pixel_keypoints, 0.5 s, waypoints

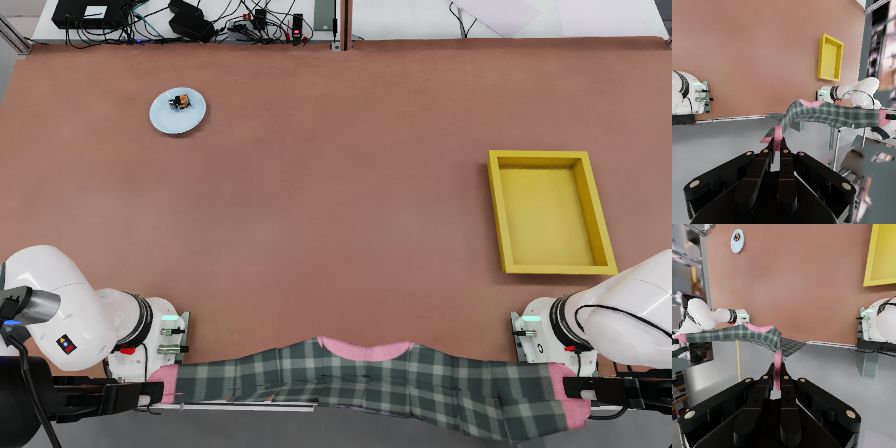R 278 185 421, -48 32 82, 88 17 45, 11. L -215 192 422, 49 31 81, 87 -18 -46, 11. Camera 1038, -1 -36 -93

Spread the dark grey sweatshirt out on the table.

R857704559728706552738706539 L205716558326713551314713538
